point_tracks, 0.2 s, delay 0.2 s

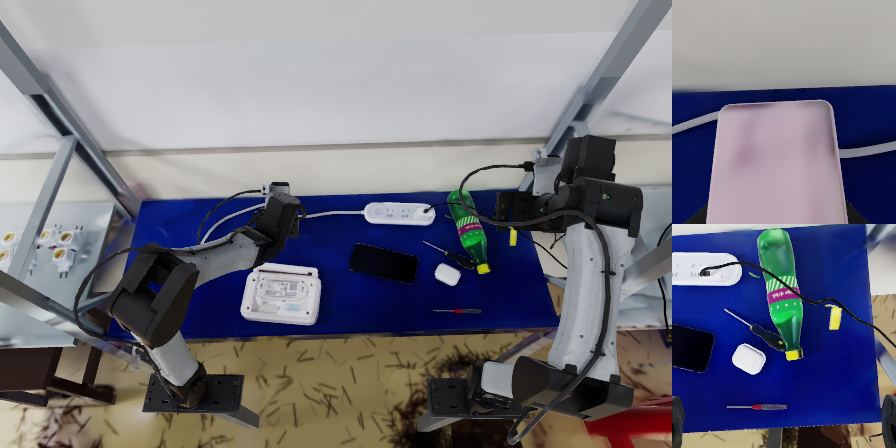R 351 -17 764, 1 3 100, 100 2 -1, 98. L -142 -27 1037, -3 -35 94, 100 -1 3, 34. Camera 972, -1 -51 -86
0: (557.7, 210.6, 0.644)
1: (491.8, 214.2, 0.765)
2: (555.2, 215.5, 0.764)
10: (275.0, 230.5, 0.925)
11: (290.7, 213.3, 1.038)
12: (269.4, 213.4, 1.036)

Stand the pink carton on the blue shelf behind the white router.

0: (557.8, 210.6, 0.644)
1: (491.8, 214.1, 0.765)
2: (555.2, 215.4, 0.764)
10: (274.9, 234.7, 0.936)
11: (288.7, 219.1, 1.051)
12: (270.2, 219.0, 1.048)
